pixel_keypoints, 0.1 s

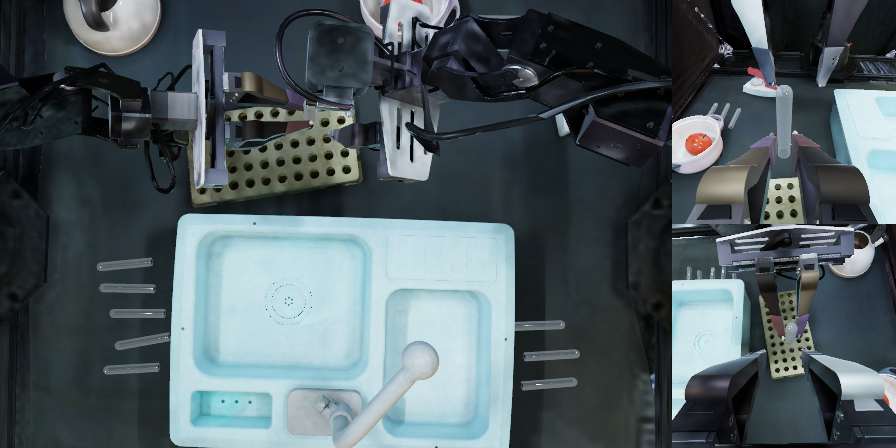R 2 -106 631, -61 5 79, 4 -100 9, 32. L -36 -111 678, 93 -1 37, 4 100 -6, 8. Camera 875, 0 -4 -100

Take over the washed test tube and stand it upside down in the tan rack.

R562292499482363509484289505 L344323488465344486464315485
